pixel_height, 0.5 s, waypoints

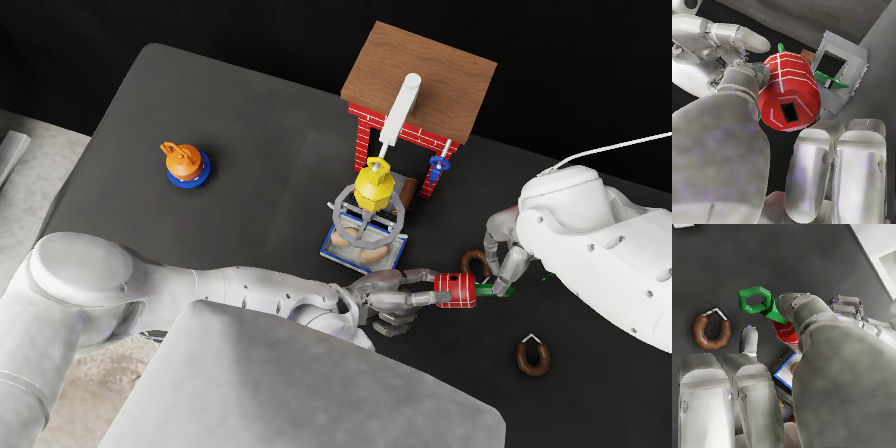R 245 697 144, 7 82 -58, -24 -55 -80, 31, tips -47 -78 196, -45 -115 195, -22 -77 96, -3 -81 91, 17 -87 82. L 172 738 129, 94 -26 -21, 33 86 40, 50, tips -47 74 197, -47 135 197, -17 82 97, 2 84 90, 22 86 82. Camera 875, 0 95 32, 100 0 0

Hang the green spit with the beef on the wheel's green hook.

R490284172512481495518t498504501i498495501m500500500l500500500 L445295136500500500454t500500500i500500500
